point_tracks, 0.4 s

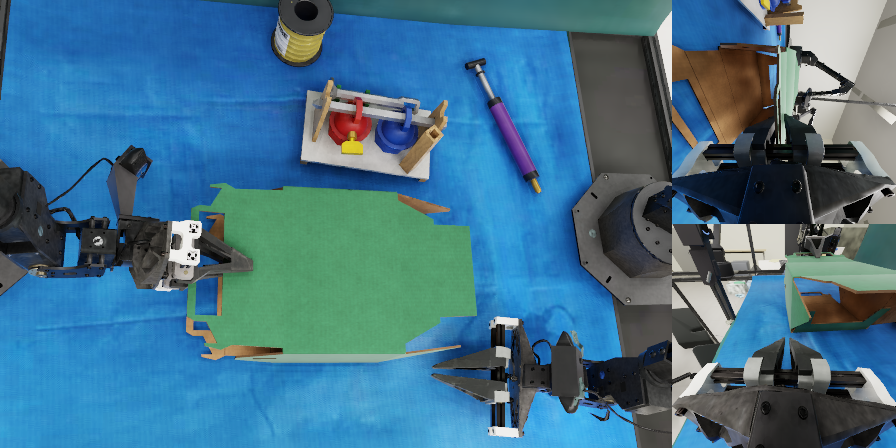R 143 194 877, -100 -7 3, 8 -95 31, 3. L -114 46 778, 91 9 40, 41 -28 -87, 2. Camera 892, 21 -29 -93
0: (537.1, 379.4, 0.873)
1: (444.8, 381.1, 0.873)
2: (445.2, 363.3, 0.880)
10: (131.0, 255.7, 0.730)
11: (240.4, 261.0, 0.768)
12: (235.0, 265.4, 0.788)

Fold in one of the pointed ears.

0: (536.9, 381.4, 0.871)
1: (444.4, 383.3, 0.870)
2: (444.8, 365.9, 0.877)
10: (130.8, 255.8, 0.731)
11: (239.6, 261.2, 0.772)
12: (234.6, 265.2, 0.789)
